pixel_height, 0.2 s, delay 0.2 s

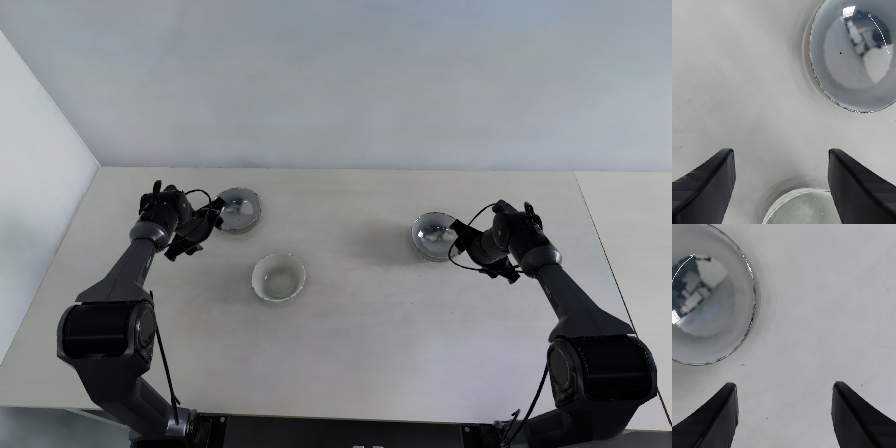R 290 776 431, -2 96 27, 69 21 -70, 52. L -301 768 491, 2 94 34, 66 -26 71, 53. Camera 936, -1 83 56, 100 1 0

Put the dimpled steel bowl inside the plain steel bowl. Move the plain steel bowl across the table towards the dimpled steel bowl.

R466248151486527508491 L212222153487470488491
